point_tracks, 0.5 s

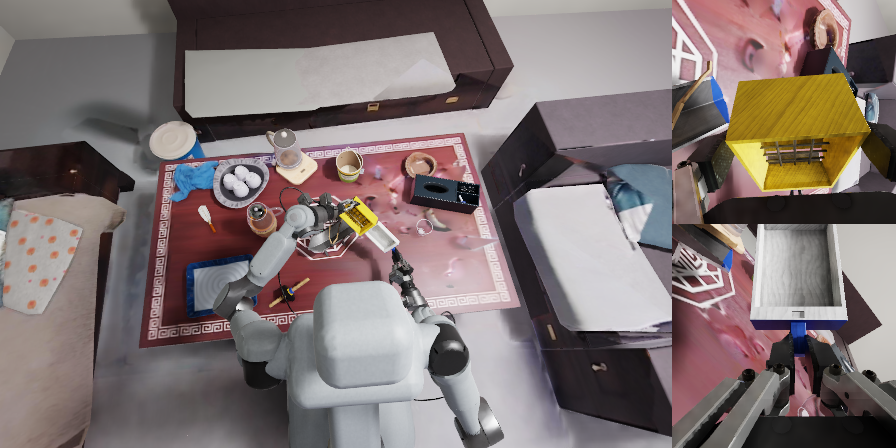R 241 108 1314, -22 -84 50, 63 -51 -58, 13. L 62 -55 1262, 62 -11 78, 64 -51 -58, 86. Camera 1411, 0 -37 -93
0: (404.2, 277.3, 1.255)
1: (391.7, 252.2, 1.324)
2: (397.7, 248.5, 1.305)
10: (332.7, 212.6, 1.168)
11: (361.0, 202.7, 1.231)
12: (343.0, 217.0, 1.292)

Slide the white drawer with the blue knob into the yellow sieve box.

0: (401.0, 274.2, 1.253)
1: (389.8, 248.3, 1.317)
2: (393.4, 246.1, 1.305)
10: (332.8, 212.6, 1.168)
11: (357.4, 205.6, 1.243)
12: (346.4, 214.4, 1.281)
